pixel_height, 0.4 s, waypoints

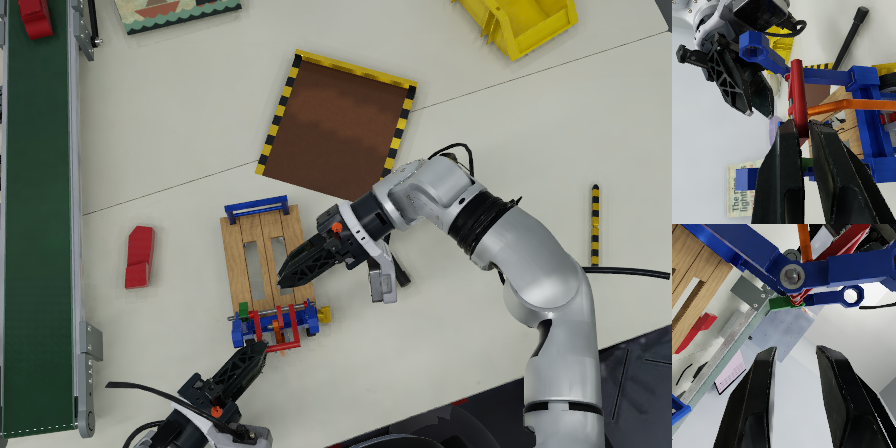R -54 789 220, -81 35 -47, 3 -78 -62, 22. L -83 806 142, 62 16 77, 4 97 -24, 7. Camera 947, 0 94 34, 100 0 0

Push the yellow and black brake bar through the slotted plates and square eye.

R318275168472522516501 L260351140501501500493
